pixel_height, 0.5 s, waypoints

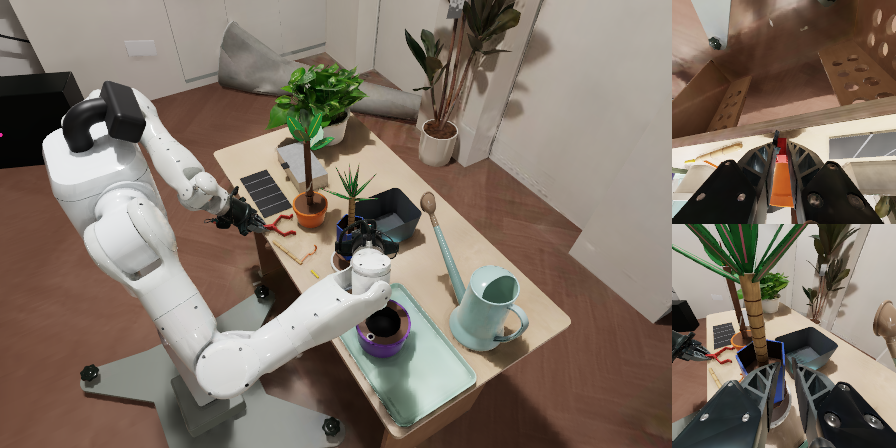R 76 848 733, 0 43 90, 100 0 0, 13. L -221 1065 950, 65 75 13, -19 0 98, 9. Camera 1082, 0 74 67, 100 0 0

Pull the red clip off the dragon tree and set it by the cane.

R364229239495497500498 L266227017500501500491
